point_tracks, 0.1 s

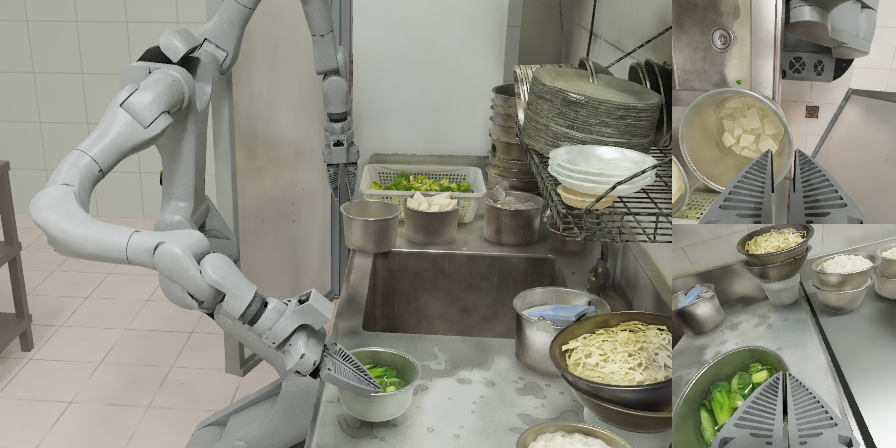R 61 285 1389, 80 57 21, -16 52 -84, 2. L 24 -74 2271, 8 88 47, -100 6 6, 27. Camera 851, 0 -94 -34
0: (315.7, 351.0, 1.365)
1: (371.7, 383.6, 1.399)
2: (370.2, 392.3, 1.380)
10: (341.3, 159.2, 2.215)
11: (336.1, 198.4, 2.273)
12: (352.8, 197.5, 2.270)

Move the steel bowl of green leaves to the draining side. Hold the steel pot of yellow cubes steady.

0: (313.1, 365.8, 1.364)
1: (369.1, 398.7, 1.396)
2: (367.7, 406.8, 1.379)
10: (341.3, 159.2, 2.215)
11: (335.7, 198.5, 2.273)
12: (353.2, 197.4, 2.270)
